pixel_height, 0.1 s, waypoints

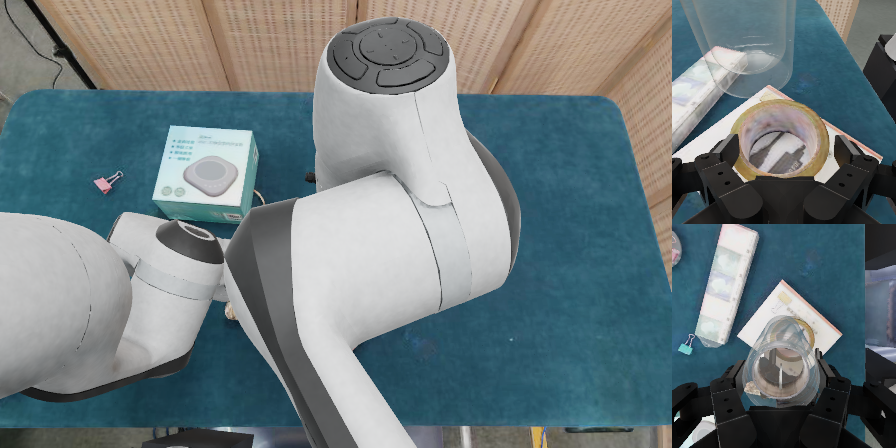R 32 520 176, 0 100 -1, -10 -1 -99, 60. L -21 734 151, 79 60 -12, -13 -3 -99, 85. Camera 835, 2 93 36, 100 -2 0

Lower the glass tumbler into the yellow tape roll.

R333256318501502499460 L322294107504499493501
